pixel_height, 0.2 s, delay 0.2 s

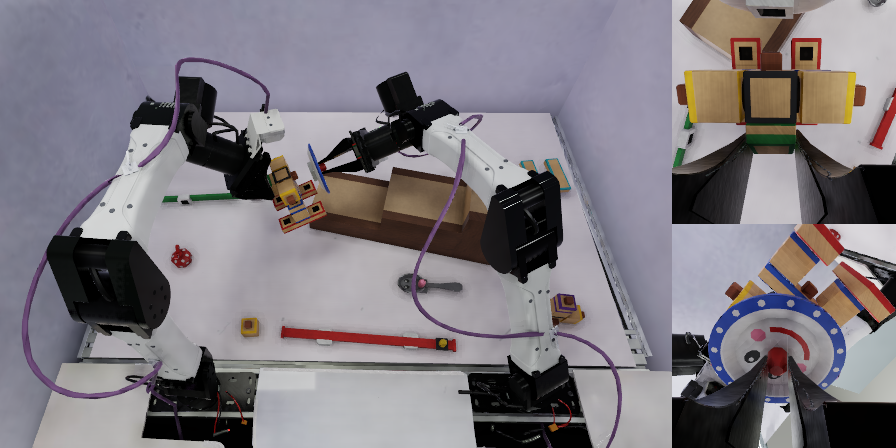R -34 613 491, -89 43 -12, 37 57 -73, 15. L -143 626 452, 72 67 15, 32 -13 -94, 31. Camera 836, -2 86 51, 100 2 0

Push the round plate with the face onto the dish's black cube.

R321165229501498502485 L268187211500500500469
